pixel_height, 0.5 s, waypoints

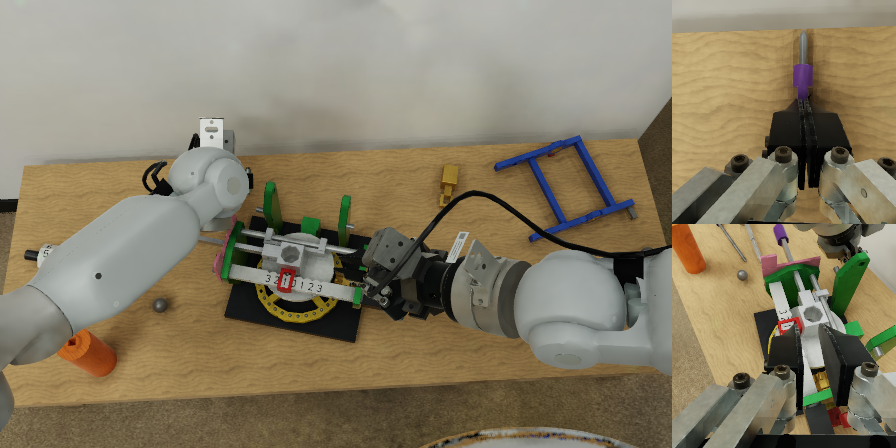R 10 746 280, -69 63 37, 45 -3 89, 17. L -180 979 523, -6 87 49, 100 5 4, 5. Camera 1214, 0 91 41, 100 0 0

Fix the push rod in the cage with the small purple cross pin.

R344265467500500500501 L233176355497508488495
